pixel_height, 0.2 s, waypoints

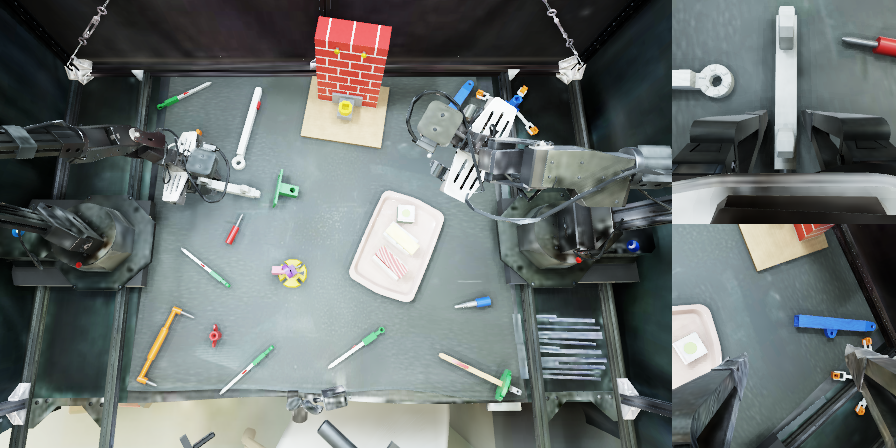R 193 623 288, -25 82 52, 45 -38 81, 62. L -262 859 299, 49 87 -8, -19 1 -98, 28. Camera 877, 1 97 23, 100 -1 0

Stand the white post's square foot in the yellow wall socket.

R447144254500500500500 L215184019500501500472
